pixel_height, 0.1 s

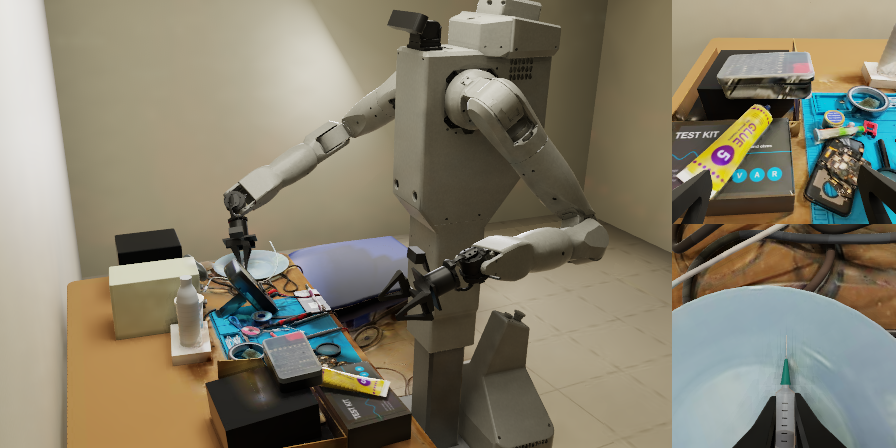R -286 859 1970, 16 80 -58, -99 13 -9, 11. L 122 686 1359, -89 33 -32, -34 -1 94, 89. Camera 884, 0 34 94, 100 0 0

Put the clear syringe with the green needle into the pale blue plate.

R243267025500500500489
